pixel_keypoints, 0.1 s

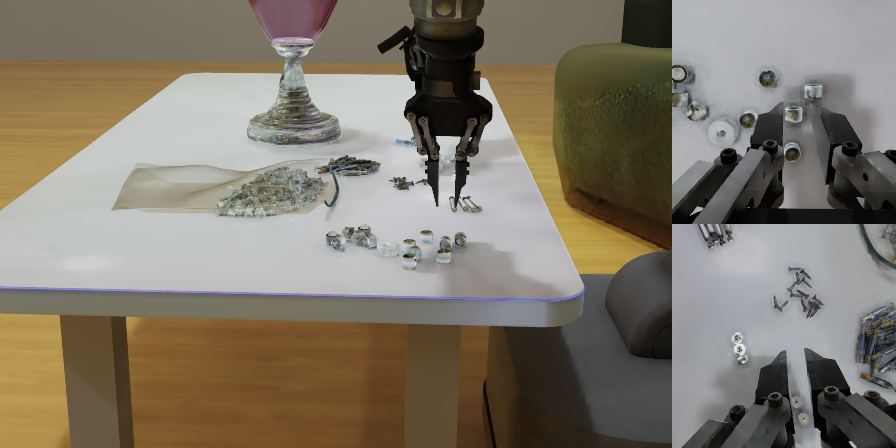R 129 -150 1453, -15 97 -20, -98 -12 16, 13. L 123 -29 1132, 4 87 48, 99 3 -14, 19. Camera 365, 0 -96 -30

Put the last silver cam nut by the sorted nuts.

R602231472599341455578335454 L558309484574460488543457489
